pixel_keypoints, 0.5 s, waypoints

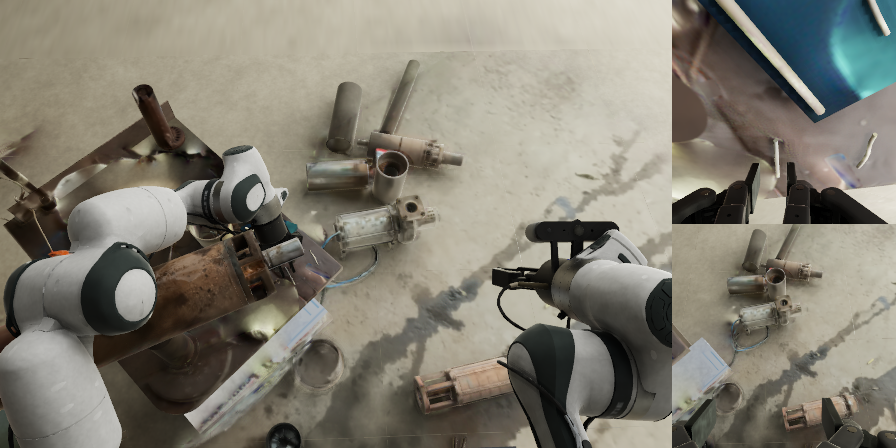R 332 86 819, -4 -2 100, 100 0 4, 89. L -127 119 1202, 24 80 55, 87 -43 24, 27. Camera 1158, 1 -45 -90

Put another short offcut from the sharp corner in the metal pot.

L438517510458565511444575513
